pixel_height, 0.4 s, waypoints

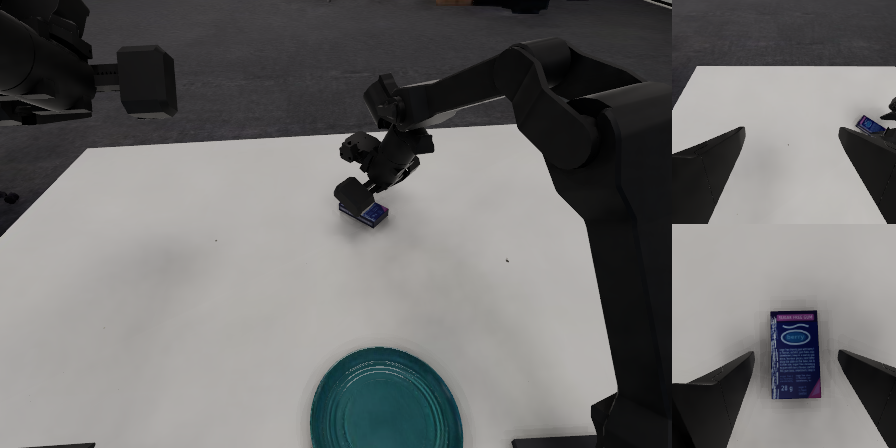R 41 418 514, -32 90 29, 67 0 74, 78. L -259 159 376, -3 64 77, 100 1 4, 86. Camera 460, -3 69 73, 100 4 0

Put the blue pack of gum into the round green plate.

R364206018500499500492
